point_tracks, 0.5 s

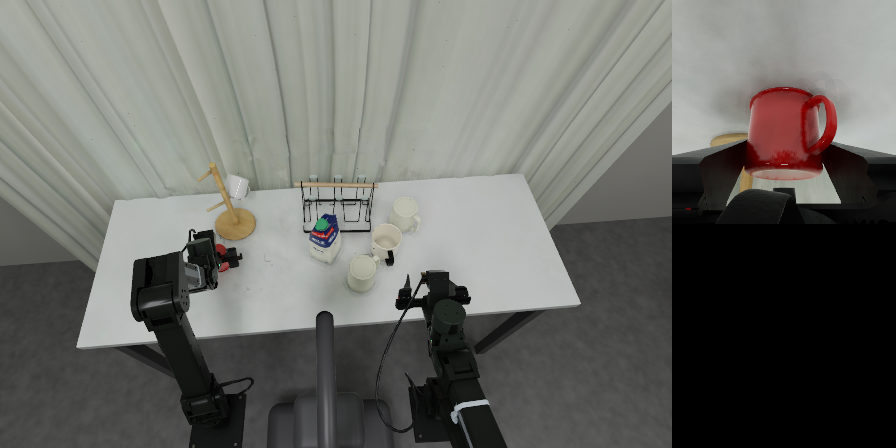R 222 135 941, -4 -62 78, -100 3 -3, 83. L -371 102 1189, -13 -17 98, -98 17 -10, 68. Camera 1111, 1 -53 -85
0: (437.5, 317.7, 0.847)
1: (446.1, 277.6, 0.942)
2: (404.8, 279.0, 0.940)
10: (209.8, 267.1, 1.071)
11: (203.3, 259.0, 1.184)
12: (231.5, 254.0, 1.193)

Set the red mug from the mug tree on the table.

0: (437.5, 317.7, 0.847)
1: (446.3, 277.6, 0.942)
2: (404.7, 279.0, 0.940)
10: (209.8, 267.7, 1.073)
11: (200.6, 260.4, 1.185)
12: (234.1, 254.6, 1.196)
